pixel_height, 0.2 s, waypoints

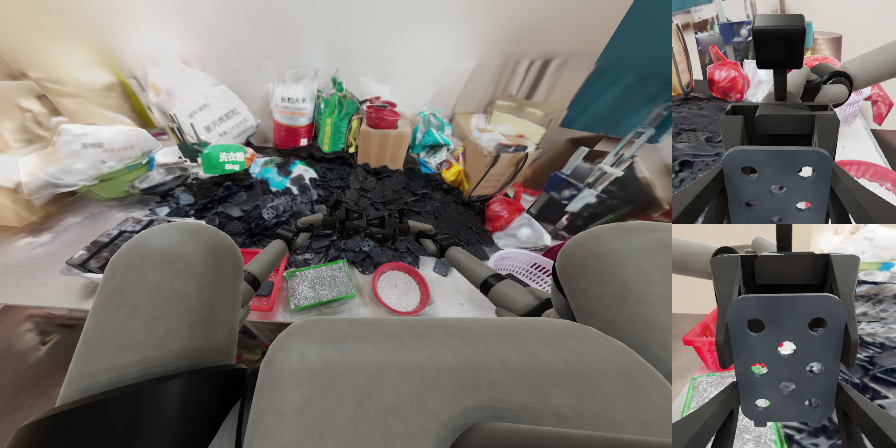R 101 460 423, -100 0 0, 0 1 100, 54. L 91 428 423, 100 1 0, 0 0 -100, 54. Base. Camera 678, 0 72 70, 100 0 0

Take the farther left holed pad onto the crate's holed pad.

R366229218500500500512 L365222250500500500491 B500500500
